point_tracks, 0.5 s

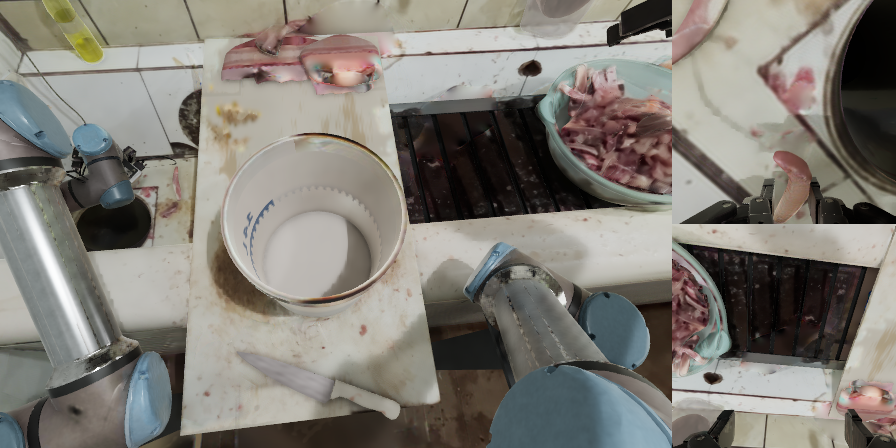R 416 -263 492, -13 -11 98, -98 17 -11, 87. L -672 -164 1122, -33 11 94, -56 78 -29, 30. Camera 758, 5 -38 -92
0: (748.3, -14.6, 0.374)
1: (671.3, 28.9, 0.498)
2: (602.8, 37.8, 0.486)
10: (112.6, 161.4, 1.010)
11: (116.6, 177.7, 1.115)
12: (128.2, 166.0, 1.129)

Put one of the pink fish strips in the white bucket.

10: (112.2, 160.1, 1.002)
11: (116.6, 176.8, 1.107)
12: (128.1, 165.2, 1.121)
